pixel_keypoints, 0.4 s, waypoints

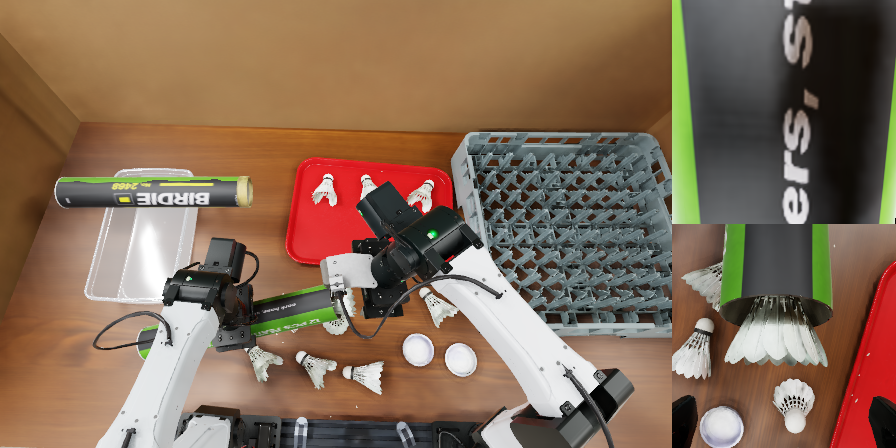R 46 113 670, -35 43 83, -16 -90 40, 83. L -180 195 752, 4 42 91, -16 -90 42, 67. Camera 891, 1 -41 -91

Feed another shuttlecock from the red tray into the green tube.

R562562499534644496523554501 L390628501409630490409666513
